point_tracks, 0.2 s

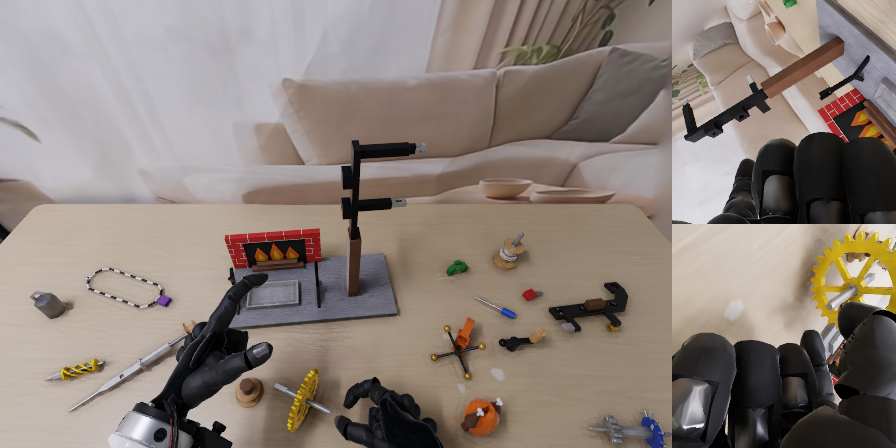R 14 280 513, -94 -8 35, -35 22 -91, 23, tips -10 -135 200, 8 -164 201, -4 -123 119, -5 -129 104, 21 -117 96. L -79 143 460, 95 -31 5, -22 -54 81, 94, tips -69 97 197, -43 217 202, -4 127 108, 4 136 94, 15 128 80. Camera 622, -1 -70 -72
0: (428.4, 435.8, 0.472)
1: (349.8, 402.7, 0.533)
2: (340.3, 423.3, 0.494)
3: (-0.010, -0.135, 0.200)
4: (0.008, -0.164, 0.201)
5: (-0.004, -0.123, 0.119)
6: (-0.005, -0.129, 0.104)
7: (0.021, -0.117, 0.096)
10: (188.7, 361.5, 0.453)
11: (273.3, 300.7, 0.506)
12: (280.5, 369.3, 0.414)
13: (-0.069, 0.097, 0.197)
14: (-0.043, 0.217, 0.202)
15: (-0.004, 0.127, 0.108)
16: (0.004, 0.136, 0.094)
17: (0.015, 0.128, 0.080)

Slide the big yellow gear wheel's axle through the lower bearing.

0: (423.7, 433.6, 0.476)
1: (345.6, 401.6, 0.535)
2: (336.3, 421.8, 0.497)
